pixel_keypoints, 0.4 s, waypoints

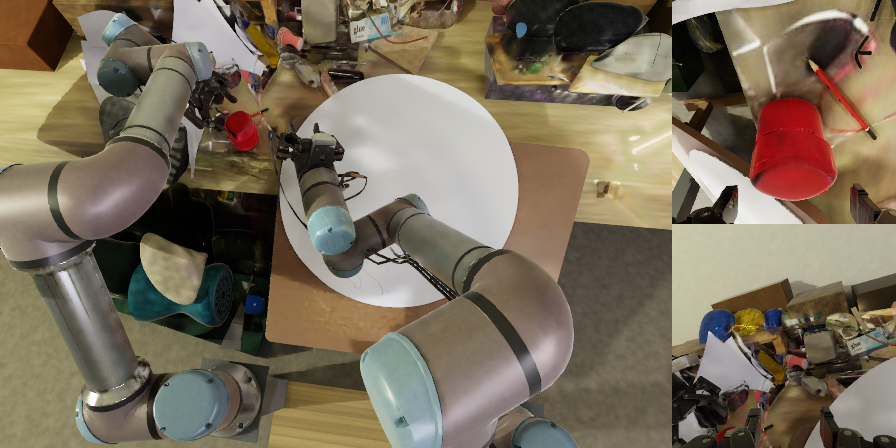R -70 -205 872, -21 -73 65, 96 -2 29, 50. L -283 -287 1067, 64 44 63, 30 -90 33, 88. Camera 982, -7 -36 -93

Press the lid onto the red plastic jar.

R478411500454358501483360499 L348282475396303477381353477
